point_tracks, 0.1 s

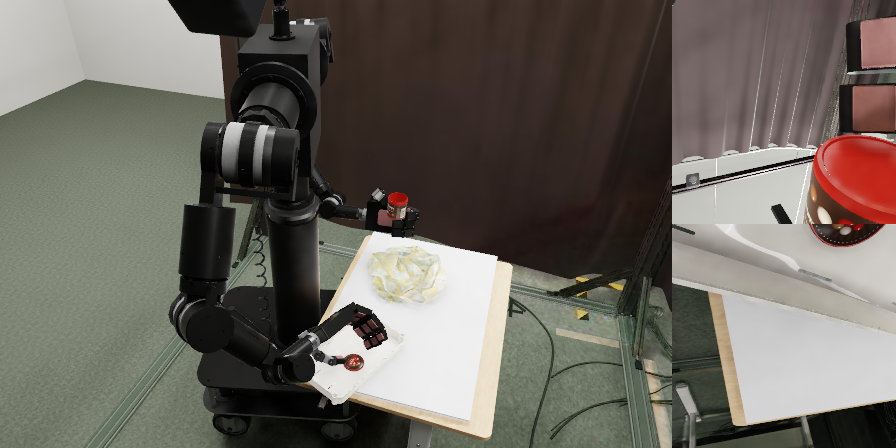R 48 389 1528, 10 44 89, 97 -26 2, 78, tips -30 90 161, -9 172 196, -13 195 171, -11 214 142. L 197 -48 1744, 41 -65 -63, -52 -74 42, 41, tips -28 -96 158, -11 -163 173, -39 -155 128, -37 -173 101. Base. Camera 1244, 0 -83 -56
0: (349.1, 345.6, 1.421)
1: (336.2, 359.1, 1.527)
2: (368.1, 350.5, 1.529)
3: (-0.030, 0.090, 0.161)
4: (-0.009, 0.172, 0.196)
5: (-0.013, 0.195, 0.171)
6: (-0.011, 0.214, 0.142)
10: (377.5, 232.6, 1.820)
11: (388.8, 203.4, 1.757)
12: (399.0, 216.5, 1.731)
13: (-0.028, -0.096, 0.158)
14: (-0.011, -0.163, 0.173)
15: (-0.039, -0.155, 0.128)
16: (-0.037, -0.173, 0.101)
base: (0.000, 0.000, 0.000)

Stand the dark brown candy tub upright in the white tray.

0: (348.9, 343.8, 1.416)
1: (336.1, 357.6, 1.522)
2: (368.0, 348.9, 1.524)
3: (-0.029, 0.090, 0.161)
4: (-0.009, 0.173, 0.197)
10: (377.5, 232.6, 1.820)
11: (388.9, 203.5, 1.756)
12: (398.9, 216.3, 1.731)
14: (-0.011, -0.164, 0.174)
15: (-0.040, -0.154, 0.128)
16: (-0.038, -0.173, 0.101)
